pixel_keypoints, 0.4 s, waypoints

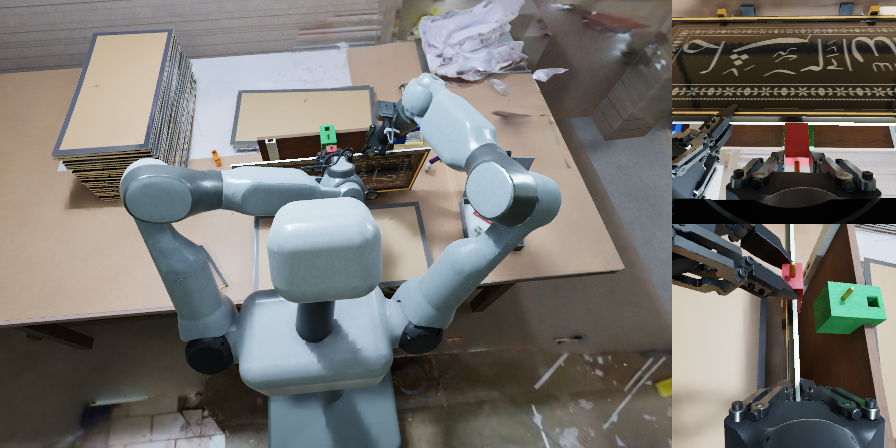R 73 -194 1125, -41 31 86, -10 -95 29, 10. L -12 -201 1055, -7 -45 89, -100 9 -3, 28. Camera 1215, -1 -47 -88

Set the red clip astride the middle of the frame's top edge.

R546369500525405502524396499 L497411502491392502498391502
